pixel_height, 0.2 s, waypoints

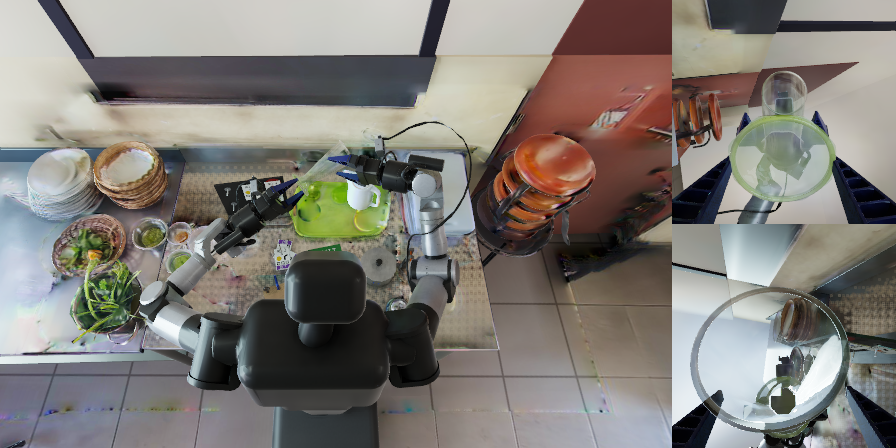R 14 933 693, -89 19 41, 27 95 16, 99. L -96 970 645, 79 -32 52, -27 -95 -18, 79. Camera 1309, 1 88 47, 100 -2 0

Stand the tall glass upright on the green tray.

R334166375500500500499 L300186339500500500481
